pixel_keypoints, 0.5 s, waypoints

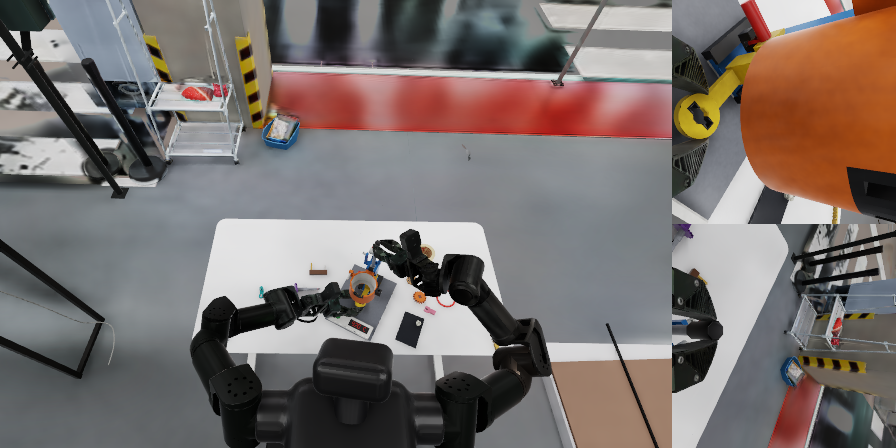R 137 67 1213, -47 -33 82, 84 -43 32, 18. L 92 302 1447, 82 7 57, 30 79 -53, 41. Camera 1399, 2 -56 -83

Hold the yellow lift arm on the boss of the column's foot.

R564556511539537512544532508 L498619500524621508523613493
